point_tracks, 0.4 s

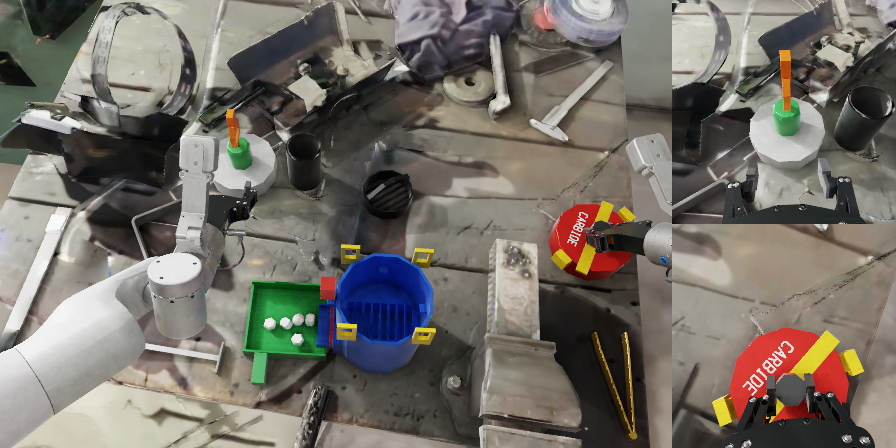R 404 12 919, -16 -10 98, 96 -25 13, 26. L -165 -51 903, 5 -53 85, 100 5 -2, 58. Camera 879, 0 -46 -89
0: (655.2, 242.3, 0.801)
1: (588.1, 235.6, 0.916)
2: (615.3, 228.1, 0.922)
10: (207.1, 233.3, 0.801)
11: (251.3, 191.1, 0.902)
12: (199.7, 188.4, 0.904)

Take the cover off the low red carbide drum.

0: (645.6, 221.9, 0.777)
1: (585.9, 215.2, 0.893)
2: (598.2, 211.9, 0.896)
10: (207.0, 233.4, 0.801)
11: (251.4, 191.1, 0.902)
12: (199.7, 188.4, 0.904)
